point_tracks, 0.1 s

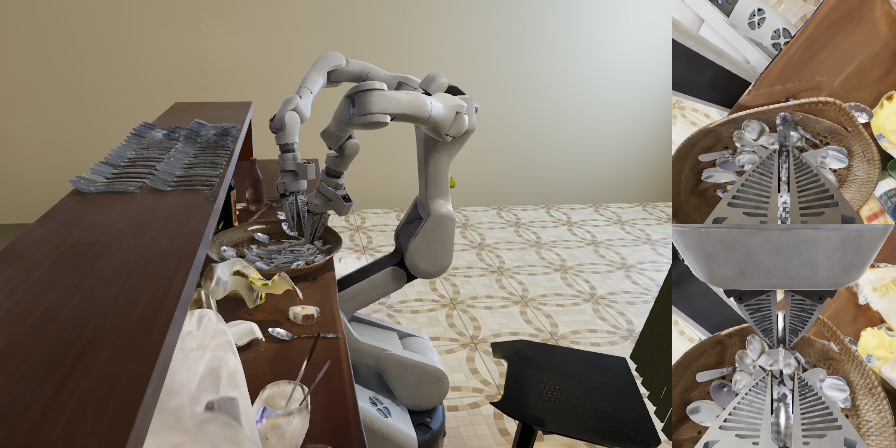R -124 10 1907, 11 99 9, -69 14 -71, 27. L -81 47 1876, -31 82 48, -69 15 -70, 11. Camera 814, 0 -94 -34
0: (293.2, 190.0, 1.897)
1: (302.8, 226.0, 1.924)
2: (292.1, 228.0, 1.891)
10: (321.8, 207.4, 1.818)
11: (307.0, 239.7, 1.865)
12: (314.1, 238.1, 1.887)

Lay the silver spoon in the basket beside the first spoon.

0: (293.6, 190.9, 1.897)
1: (303.4, 226.8, 1.925)
2: (292.4, 228.9, 1.891)
10: (321.3, 207.3, 1.819)
11: (306.9, 239.3, 1.868)
12: (312.7, 238.0, 1.886)
